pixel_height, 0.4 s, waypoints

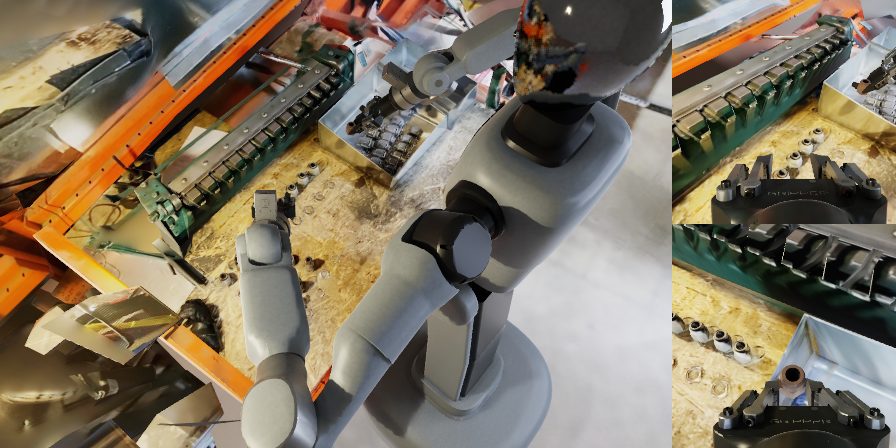R 43 1150 999, -63 77 12, 18 0 98, 26. L -135 1037 705, -2 58 82, 100 0 2, 40. Camera 1277, 0 86 52, 100 0 0

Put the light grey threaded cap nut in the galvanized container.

R357114093500518500474 L277194240500500500501
